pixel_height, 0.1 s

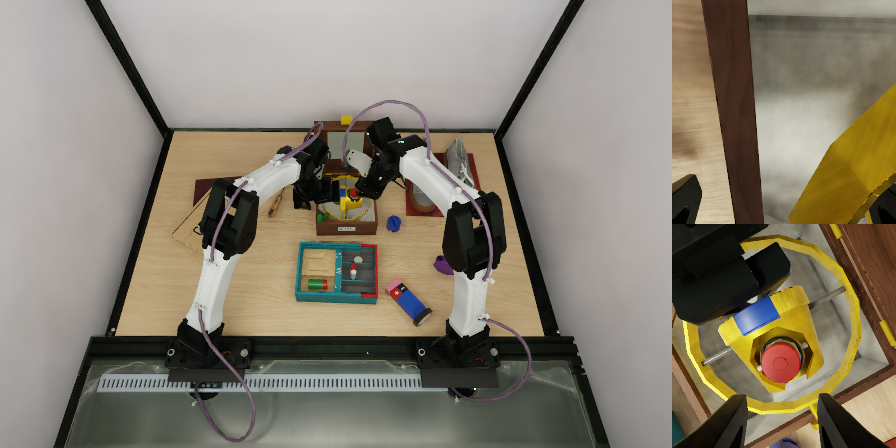R 80 817 592, -34 91 24, 45 -7 89, 37. L -32 918 606, 31 95 9, 95 -31 0, 89. Camera 961, 1 86 50, 100 -1 0

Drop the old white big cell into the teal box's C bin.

R357185148504492504501 L323203044500500500501
